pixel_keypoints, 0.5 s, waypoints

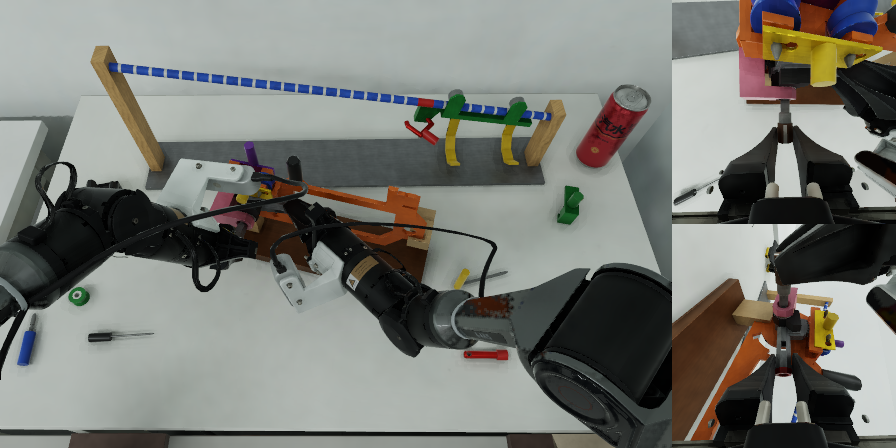R -51 -17 677, -64 -57 51, -20 -52 -83, 18. L -142 34 656, 30 18 94, 94 12 -32, 18. Camera 705, -1 -50 -87

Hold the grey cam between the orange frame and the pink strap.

R521564500466489491460474508 L343497510404523512388519505
